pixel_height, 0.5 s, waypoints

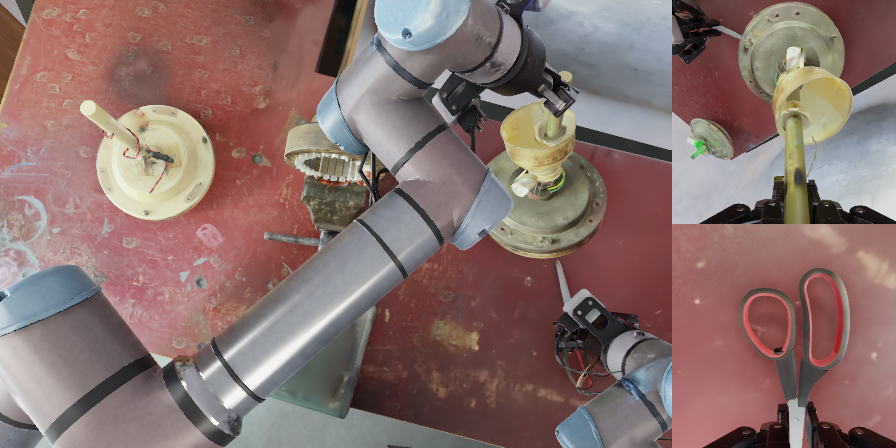R 393 1021 6, -7 95 29, -97 0 -24, 16. L 282 732 291, 69 72 4, -42 37 83, 21. Camera 1058, 0 99 16, 100 0 0

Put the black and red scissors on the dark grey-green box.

R566344062500507500484 L572108329511500505479
